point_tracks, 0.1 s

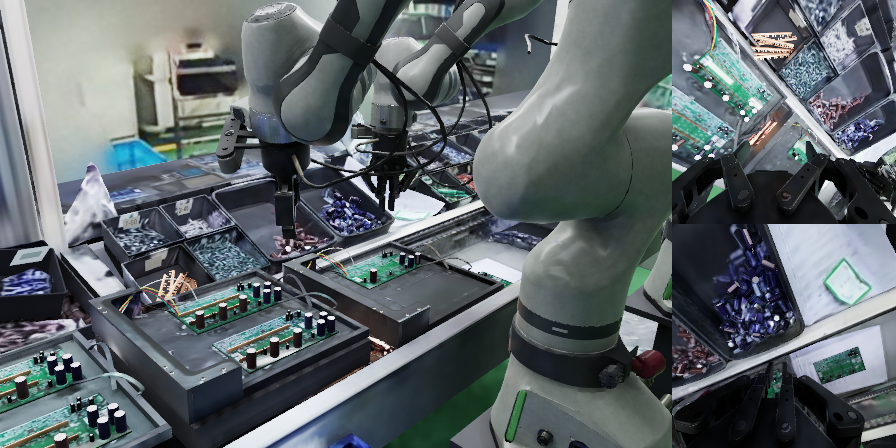R 112 -42 1307, -2 95 32, 95 -8 31, 18. L -74 -8 986, 2 75 66, 2 -66 75, 88. Camera 521, 0 -93 -36
0: (389.3, 151.7, 1.269)
1: (378.6, 205.8, 1.301)
2: (394.5, 204.6, 1.313)
10: (286.4, 159.9, 0.907)
11: (294.0, 198.8, 1.027)
12: (288.9, 241.1, 0.946)

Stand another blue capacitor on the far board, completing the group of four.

0: (383.1, 150.0, 1.269)
1: (373.5, 203.1, 1.311)
2: (388.6, 200.4, 1.326)
10: (286.3, 159.9, 0.907)
11: (294.0, 198.8, 1.027)
12: (288.9, 241.1, 0.946)
